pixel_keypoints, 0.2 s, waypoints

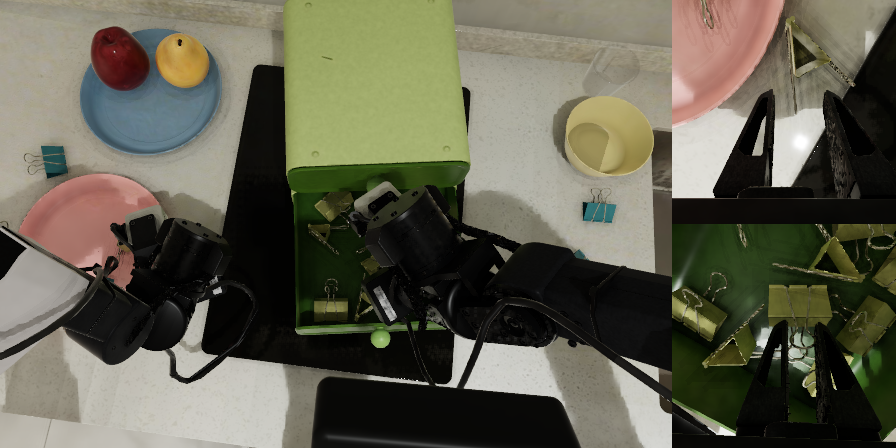R 65 52 638, -23 -6 97, 85 -50 17, 15. L -198 68 740, -13 -14 98, 94 -32 8, 28. Camera 760, 0 -28 -96

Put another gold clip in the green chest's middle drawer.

R600597524541588518575557521 L338615518357576514343582517
